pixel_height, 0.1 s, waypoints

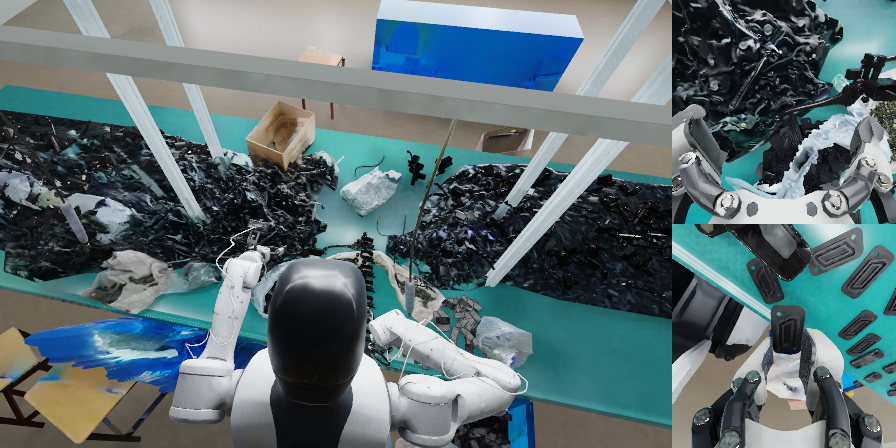R 168 1280 324, 0 100 0, 87 0 49, 25. L -245 1138 674, 18 60 78, 98 0 -22, 120. Camera 1362, 1 83 56, 100 -1 0

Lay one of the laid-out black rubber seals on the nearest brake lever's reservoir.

R373338093500448500489
